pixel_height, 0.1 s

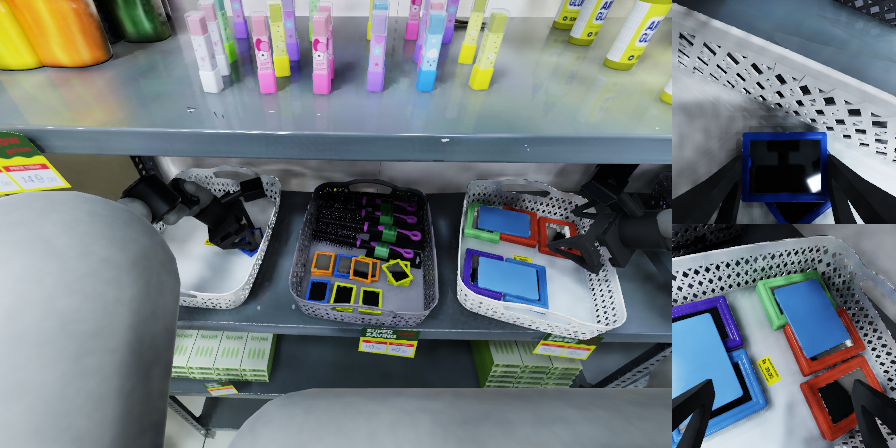R 399 418 394, -38 67 64, 69 -26 68, 86. L -185 530 482, 50 85 17, 32 0 -95, 51. Base. Camera 547, 0 72 70, 100 0 0

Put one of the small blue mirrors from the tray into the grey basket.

R568230129500500500501 L251236021500500500483
